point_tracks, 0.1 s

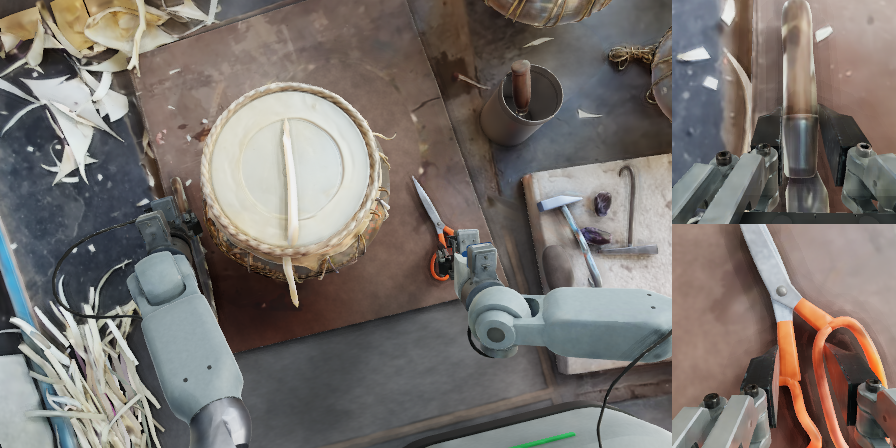R 237 41 1049, -6 -36 93, 99 -13 2, 30. L -323 -24 1046, -17 -40 90, 95 -30 5, 23. Camera 1081, 0 -16 -99
0: (464.6, 268.3, 0.937)
1: (435.8, 244.9, 1.049)
2: (459.1, 241.9, 1.049)
10: (176.9, 236.4, 0.937)
11: (193.6, 209.8, 1.047)
12: (174.2, 215.7, 1.045)

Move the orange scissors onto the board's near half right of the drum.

0: (464.6, 268.2, 0.937)
1: (432.1, 245.3, 1.048)
2: (462.7, 241.4, 1.049)
10: (176.3, 236.6, 0.937)
11: (196.6, 208.8, 1.047)
12: (169.9, 216.9, 1.044)
